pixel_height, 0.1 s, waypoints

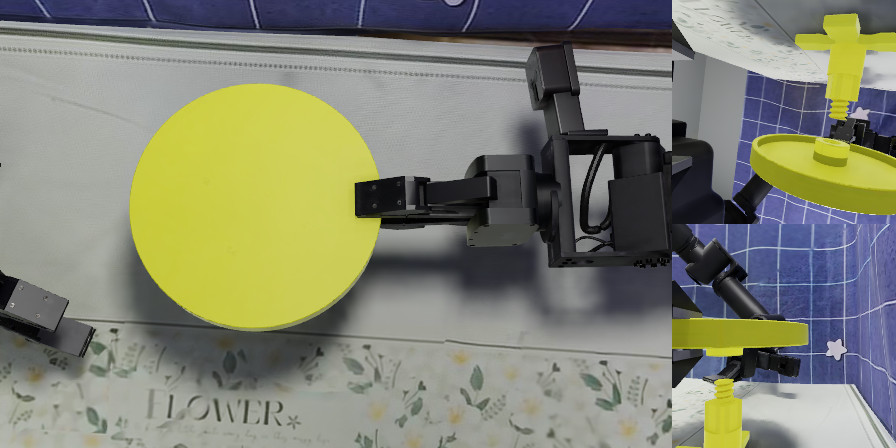R 29 689 196, -100 0 -2, 0 100 2, 21. L -215 739 107, 95 -6 -31, -2 -99 14, 69. Camera 840, 0 97 25, 100 0 0

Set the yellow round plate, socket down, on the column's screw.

R371211140498500500479 L069329101500499500501
